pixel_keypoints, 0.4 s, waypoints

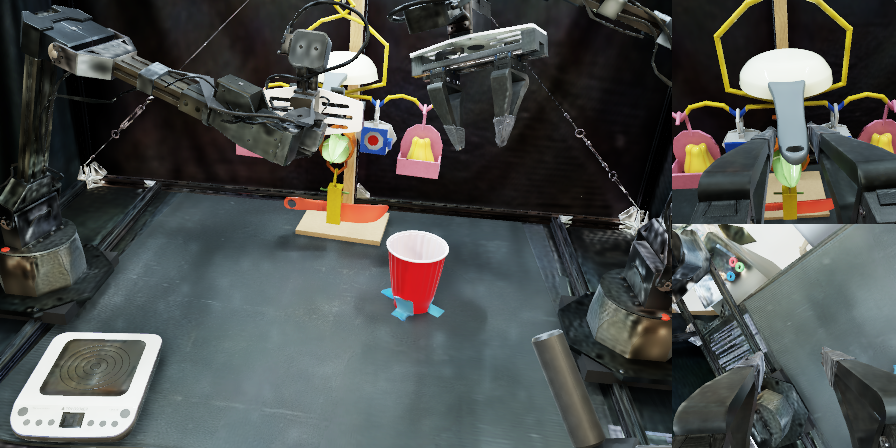R 161 -95 702, 0 100 -6, -76 4 65, 43. L -16 -197 960, 21 -47 86, 98 14 -16, 23. Camera 618, 4 -88 -47

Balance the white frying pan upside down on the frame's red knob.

R641217500671369498616379502 L469347500512313498467305503
